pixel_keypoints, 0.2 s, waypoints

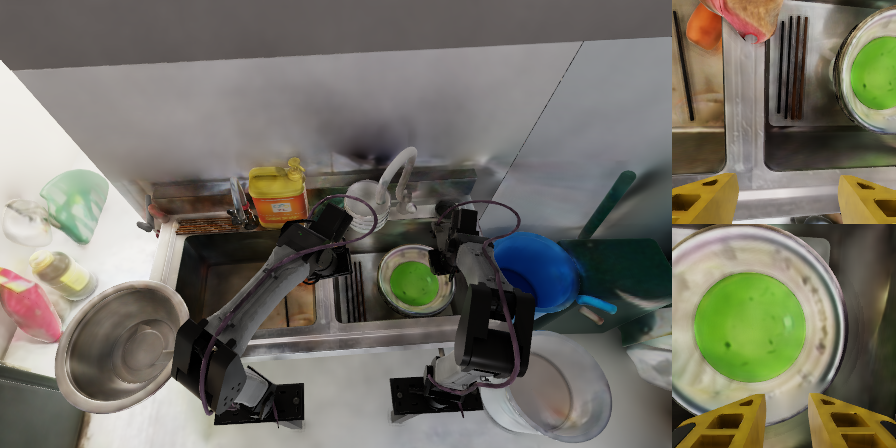R 290 110 985, 2 24 97, 99 -15 2, 22. L -9 105 858, 19 28 94, 97 -21 -13, 49. Camera 1140, -2 -53 -85

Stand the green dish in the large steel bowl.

R616551536600560533610558532 L497552533519561530495569528
